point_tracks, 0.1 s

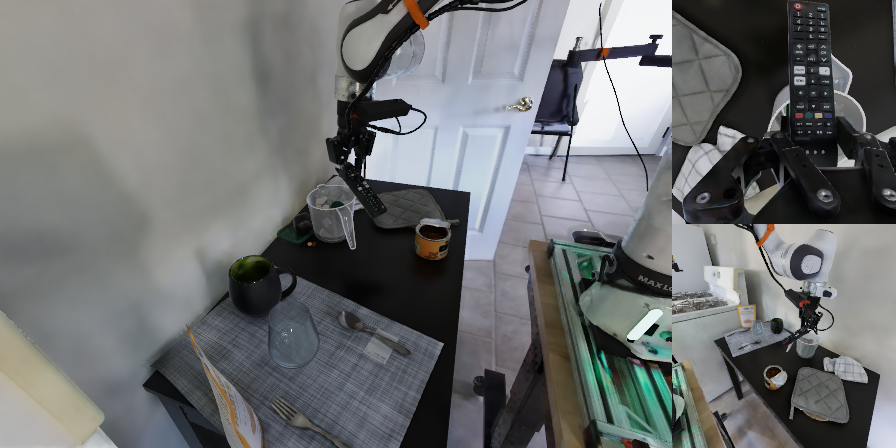R 36 -129 799, -3 86 51, -76 31 -57, 42. Camera 530, -4 -83 -55
0: (353.0, 122.1, 0.738)
1: (359.4, 169.1, 0.817)
2: (341.1, 174.6, 0.782)

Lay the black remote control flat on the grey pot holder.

0: (362.2, 124.3, 0.781)
1: (366.0, 171.8, 0.838)
2: (359.6, 173.6, 0.826)
